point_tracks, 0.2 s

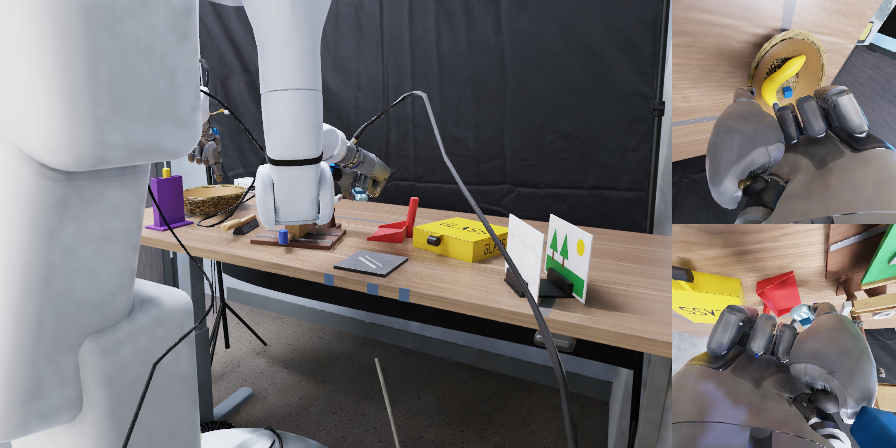R 57 -68 1238, -8 74 66, -95 14 -27, 27, tips -45 -149 234, -45 -187 236, -20 -146 137, 1 -147 132, 19 -153 122. L -358 -140 1520, 3 97 26, -34 -24 91, 42, tips -37 144 234, -36 195 235, -8 146 136, 12 148 131, 31 154 121. Camera 336, 1 -97 -23
0: (365.3, 155.1, 1.159)
1: (368.6, 195.0, 1.245)
2: (350.4, 197.5, 1.232)
3: (-0.045, -0.149, 0.234)
4: (-0.045, -0.187, 0.236)
5: (-0.020, -0.146, 0.137)
6: (0.001, -0.147, 0.132)
7: (0.019, -0.153, 0.122)
10: (212.6, 136.7, 1.489)
11: (214.9, 175.6, 1.548)
12: (217.6, 178.8, 1.492)
13: (-0.037, 0.144, 0.234)
14: (-0.036, 0.195, 0.235)
15: (-0.008, 0.146, 0.136)
16: (0.012, 0.148, 0.131)
17: (0.031, 0.154, 0.121)

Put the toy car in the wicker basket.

0: (355.9, 148.5, 1.140)
1: (353.6, 189.5, 1.224)
2: (346.0, 190.8, 1.217)
4: (-0.045, -0.186, 0.236)
10: (211.7, 135.5, 1.462)
11: (216.0, 175.3, 1.522)
12: (216.9, 178.4, 1.461)
13: (-0.037, 0.145, 0.234)
14: (-0.036, 0.194, 0.235)
